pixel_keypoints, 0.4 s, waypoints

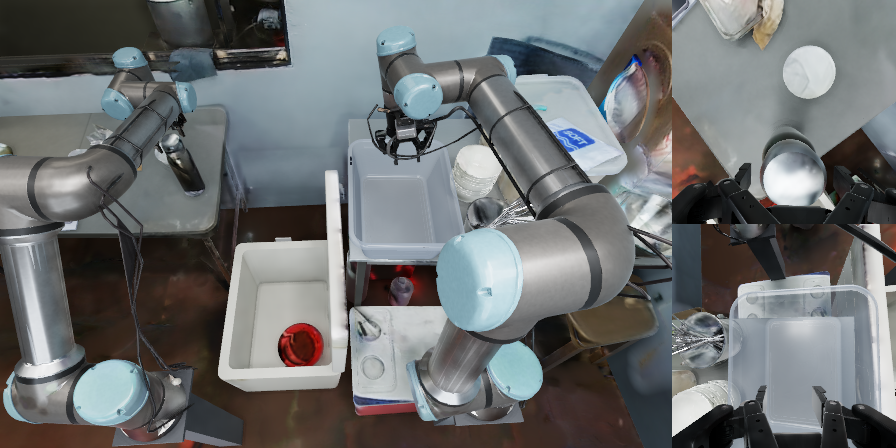R 180 -167 964, 21 59 78, -98 11 18, 50. L -540 -264 1251, 1 55 84, 60 -68 43, 87. Camera 1799, -1 -55 -84

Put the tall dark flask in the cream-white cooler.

R567346500582399501558405499 L325342507345377498332391516
